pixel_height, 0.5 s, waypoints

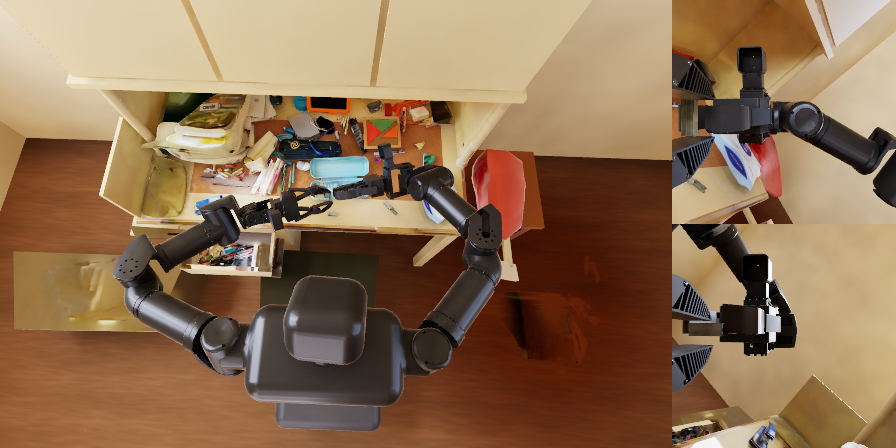R 7 1009 421, -96 -8 -28, -24 76 60, 20. L -23 996 405, 96 9 27, 15 64 -75, 32. Camera 1231, 0 95 30, 100 0 0

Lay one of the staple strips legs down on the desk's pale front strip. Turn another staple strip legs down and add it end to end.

R333195225500500500501 L328197235500500500490
